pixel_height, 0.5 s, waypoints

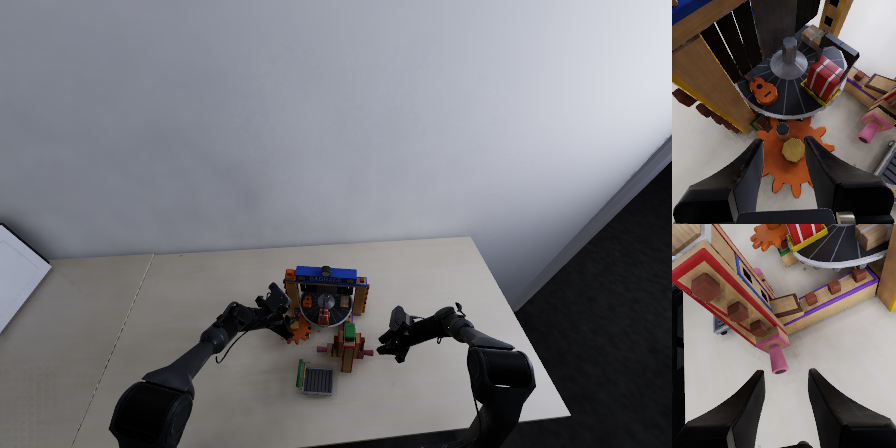R 164 889 337, -74 67 -5, 29 38 88, 36. L -127 838 407, 48 76 44, 67 0 -74, 36. Camera 971, 2 72 69, 100 -2 0

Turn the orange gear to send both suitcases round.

R381347078497499501501 L289315132500500500499
